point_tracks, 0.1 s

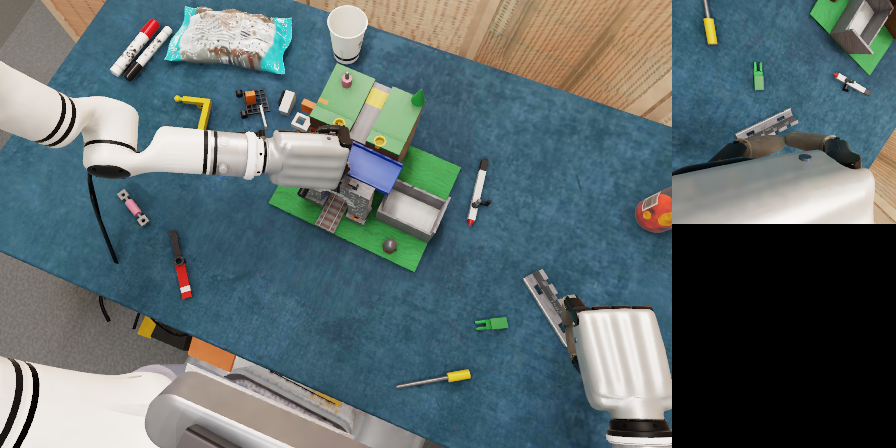R 297 129 569, -5 -7 100, -13 -99 -8, 0, tips -4 84 121, -1 110 126, -9 86 77, -27 86 72, -46 90 69. L -15 -119 706, 21 -43 88, 94 34 -6, 8, tips -2 79 131, 0 113 138, 10 86 85, 28 87 81, 46 93 78. Camera 767, 0 -30 -95
0: (634.9, 359.6, 0.450)
1: (568.2, 331.7, 0.570)
2: (566.8, 316.6, 0.568)
3: (-0.004, 0.084, 0.121)
4: (-0.001, 0.110, 0.126)
5: (-0.009, 0.086, 0.077)
6: (-0.027, 0.086, 0.072)
7: (-0.046, 0.090, 0.069)
10: (306.1, 173.9, 0.600)
11: (334.7, 152.0, 0.705)
12: (318.4, 146.3, 0.706)
13: (-0.002, 0.079, 0.131)
14: (0.000, 0.113, 0.138)
15: (0.010, 0.086, 0.085)
16: (0.028, 0.087, 0.081)
17: (0.046, 0.093, 0.078)

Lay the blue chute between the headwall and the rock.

0: (635.1, 359.5, 0.450)
1: (568.2, 331.6, 0.570)
2: (566.8, 316.5, 0.568)
10: (311.8, 176.5, 0.601)
11: (333.1, 152.0, 0.707)
12: (321.3, 147.5, 0.706)
13: (-0.002, 0.079, 0.132)
